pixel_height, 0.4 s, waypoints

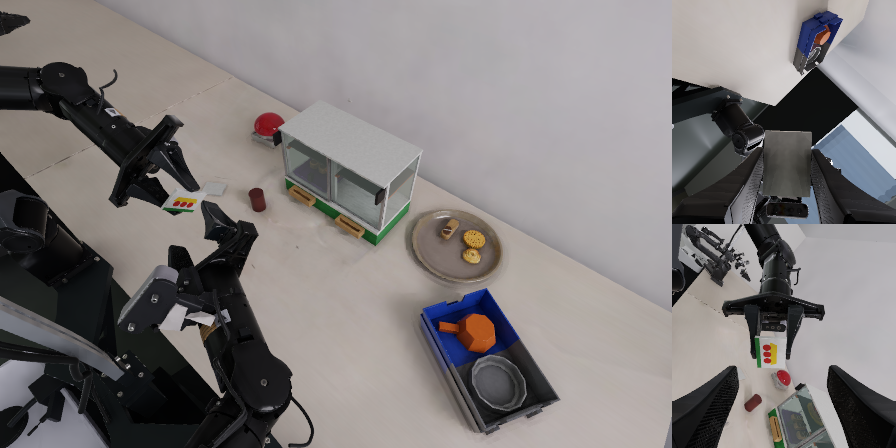R -181 374 285, -47 -1 88, 64 -69 33, 74. L -227 397 372, 73 46 -51, 66 -66 35, 39. Camera 698, 0 78 63, 100 0 0

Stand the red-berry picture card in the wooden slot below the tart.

R186234324499494500501 L171196315496503495494
